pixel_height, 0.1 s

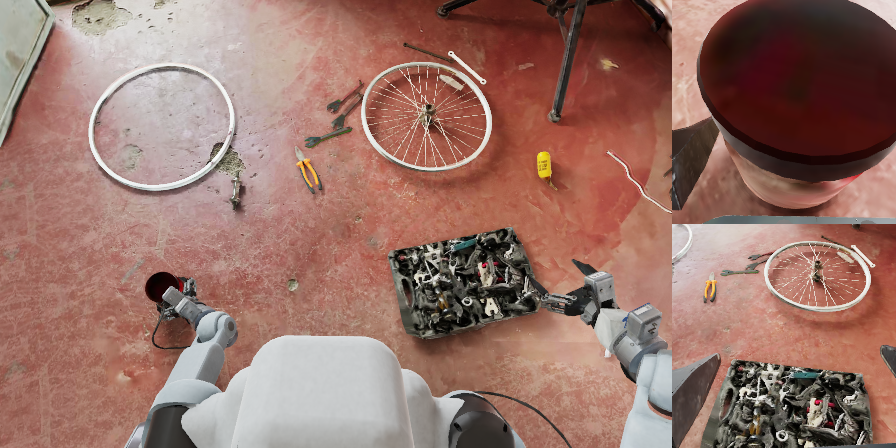R 460 907 229, -27 58 77, 93 -3 36, 101. L -517 1375 273, -70 55 46, 55 0 83, 100. Camera 1440, 1 94 34, 100 -1 0

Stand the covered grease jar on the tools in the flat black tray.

L166290062500500501495
